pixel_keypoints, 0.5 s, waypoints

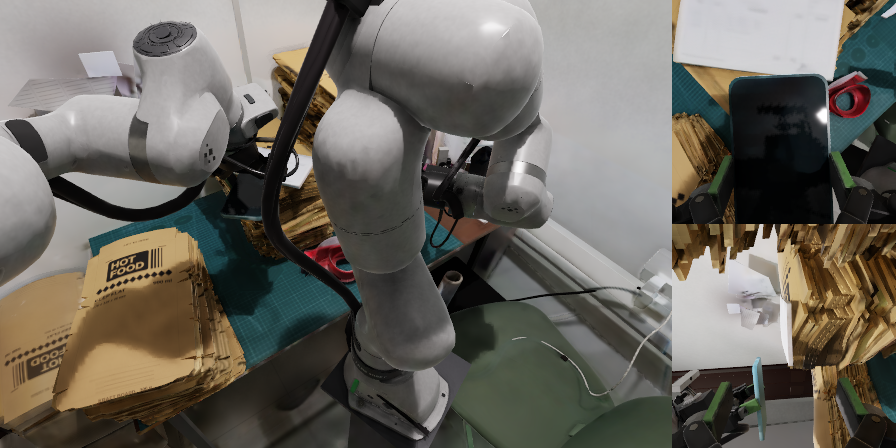R 83 -102 801, -93 -23 29, 4 71 70, 91. L -157 -76 708, 8 37 93, 99 8 -11, 82. Camera 795, 0 -69 -72

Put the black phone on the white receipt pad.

R592447500538401503537457497 L415338650441393634414390621
